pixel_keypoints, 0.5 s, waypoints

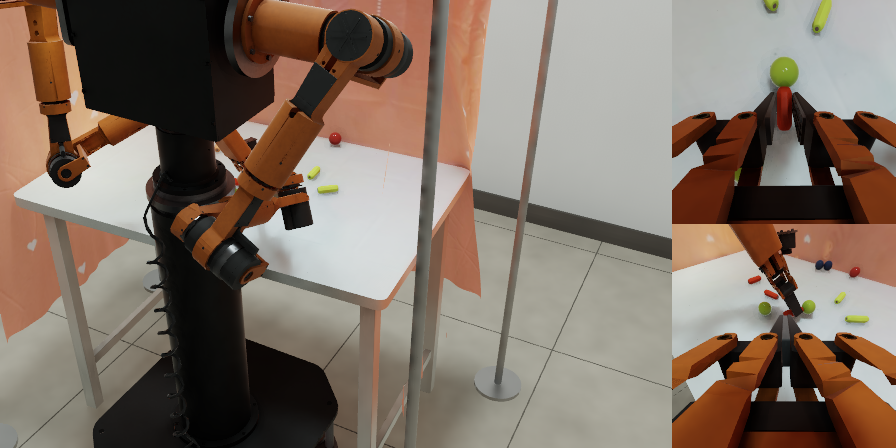R -163 -82 1858, -24 0 97, 96 -15 23, 0. L -174 -89 1995, 48 68 56, 56 25 -79, 17. Camera 1056, 0 -84 -55

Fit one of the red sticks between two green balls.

R436442500423446500432444500 L401395496432448499425447495
